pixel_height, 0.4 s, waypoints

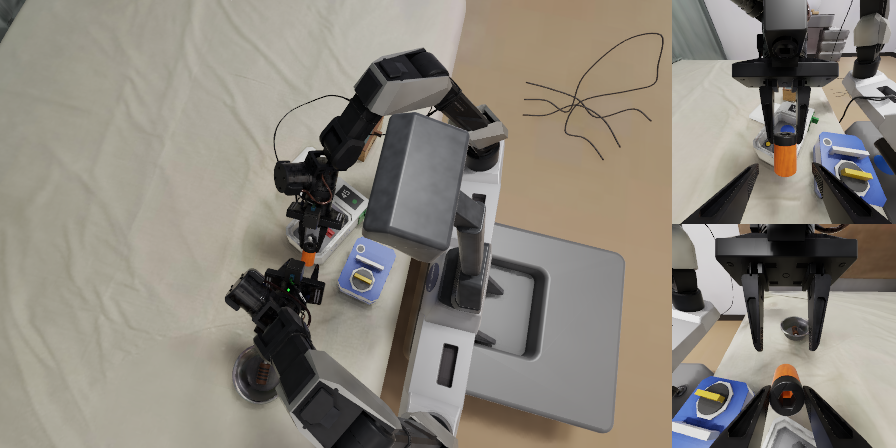R -56 836 206, -19 70 -69, -97 -1 25, 29. L -69 819 157, 17 71 69, 97 0 -25, 50. Camera 1051, 0 96 29, 100 0 0

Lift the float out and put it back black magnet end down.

R310245216500500500490 L304266228499500499501
